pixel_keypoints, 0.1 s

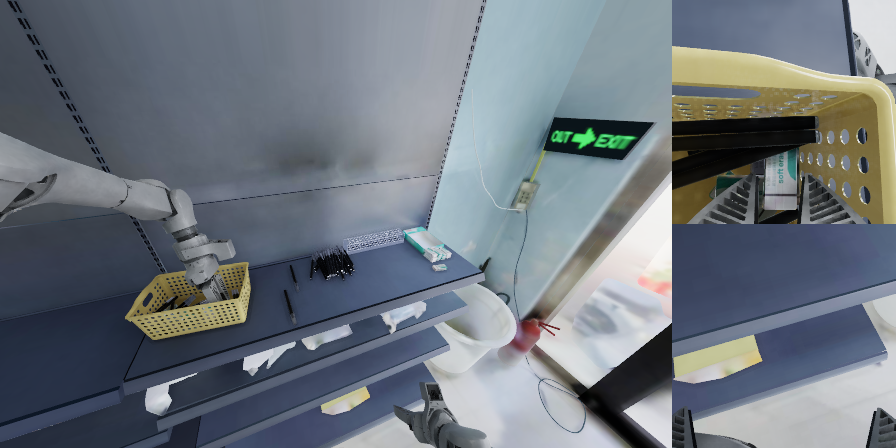R 259 605 668, 1 50 86, 100 -2 0, 119. L -342 258 632, 29 92 26, 21 21 -96, 29. Base. Camera 593, 0 -86 -50

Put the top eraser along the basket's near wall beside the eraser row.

R593793500 L373576502388634494394616508 B500500500
